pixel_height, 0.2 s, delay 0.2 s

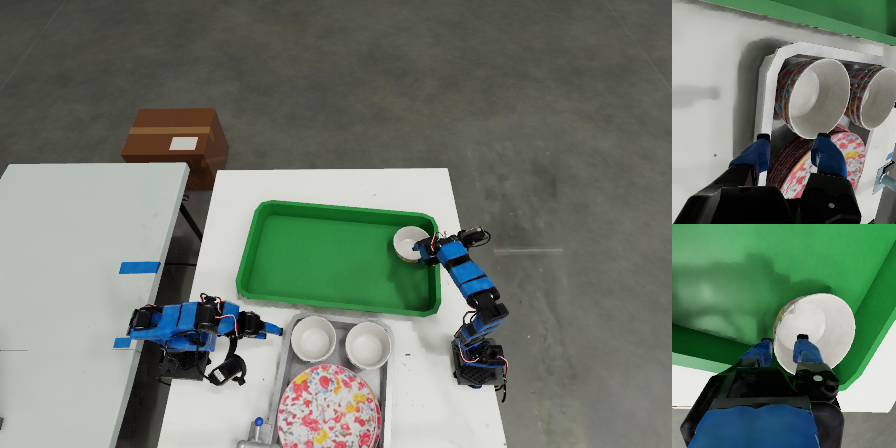R 207 837 429, -11 95 28, -31 -31 90, 26. L -159 801 218, 55 83 0, 83 -55 2, 39. Camera 934, -1 85 53, 100 1 0

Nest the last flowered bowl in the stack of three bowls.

R422252087500504500500 L267333133500500500502
